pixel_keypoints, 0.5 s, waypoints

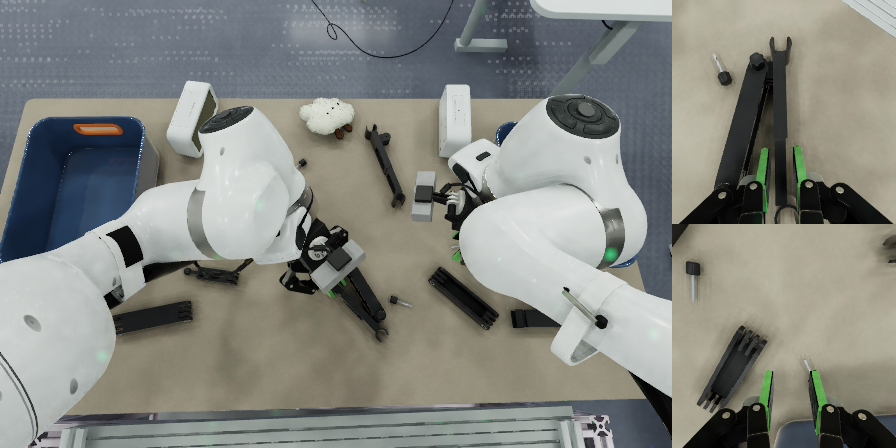R 218 39 696, -9 42 90, 17 -89 43, 36. L -5 104 692, 38 65 66, -71 66 -25, 24. Camera 717, 3 -33 -94

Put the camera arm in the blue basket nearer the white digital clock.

R665484520643541529632502518 L514549383492610438539563449
